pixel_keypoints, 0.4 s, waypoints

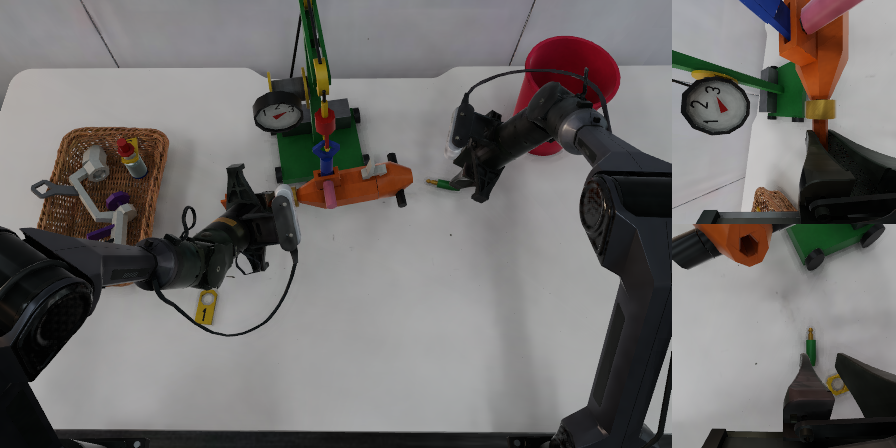R 214 -90 922, -40 30 87, 25 -87 42, 37. L -108 -34 852, 29 -39 87, 18 92 35, 16. Camera 853, -2 -43 -90

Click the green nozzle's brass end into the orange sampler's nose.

R658398539612456538617419534 L398513500434477497431459503
